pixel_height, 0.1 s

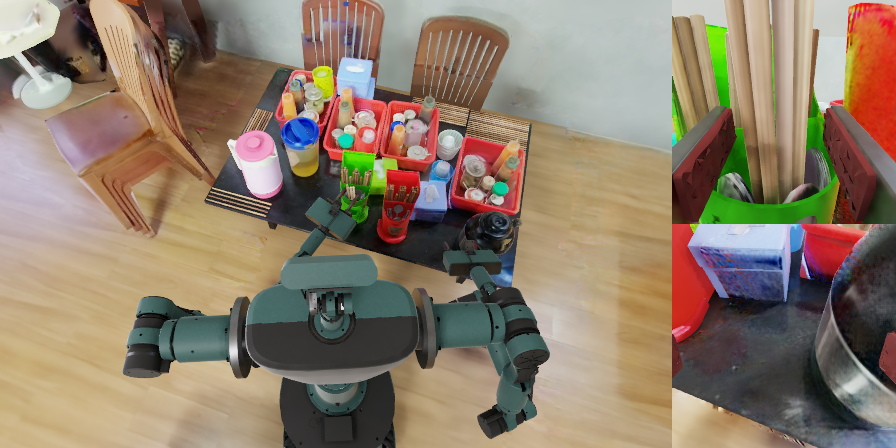R 393 1192 547, -4 59 80, 100 1 4, 86. L 36 1151 716, 59 -15 79, 80 2 -60, 40. Camera 1361, -1 88 47, 100 1 0

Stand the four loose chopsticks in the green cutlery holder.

L342203214499500501505
